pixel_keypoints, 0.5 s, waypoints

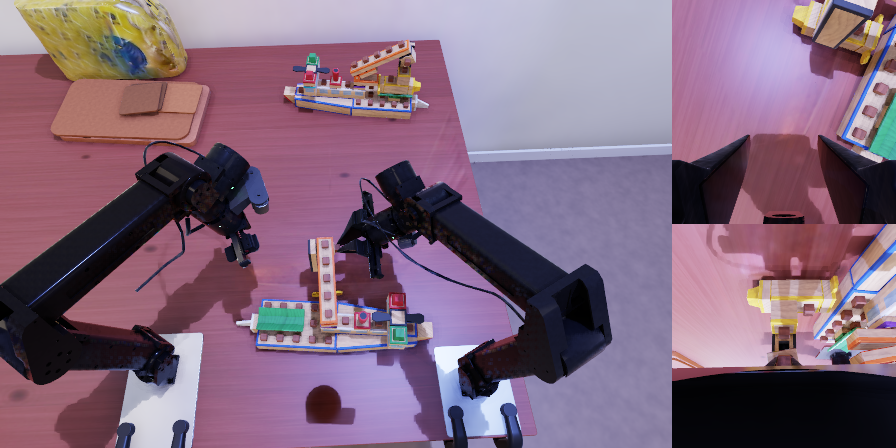R 11 44 794, -70 37 61, 6 89 -46, 13. L -165 27 774, 25 37 89, 36 82 -44, 49. Camera 851, 0 -47 -88

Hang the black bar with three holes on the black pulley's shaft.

R553503511506529506506543513 L356484500398542502383496503
